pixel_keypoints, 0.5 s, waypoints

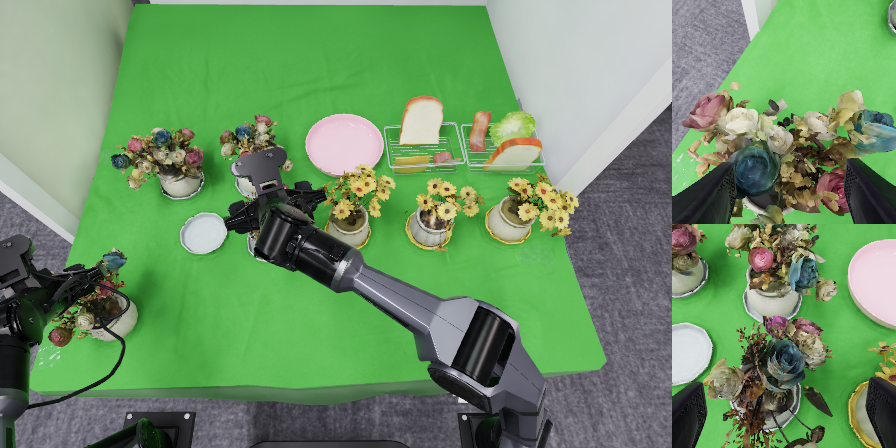R -112 -45 700, -22 -27 94, 94 -30 14, 84. L -453 100 658, -33 -10 94, 85 -46 26, 57. Camera 855, 1 -47 -88

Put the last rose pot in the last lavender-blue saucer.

R443487500406476499466448500 L194655503247601504197640502
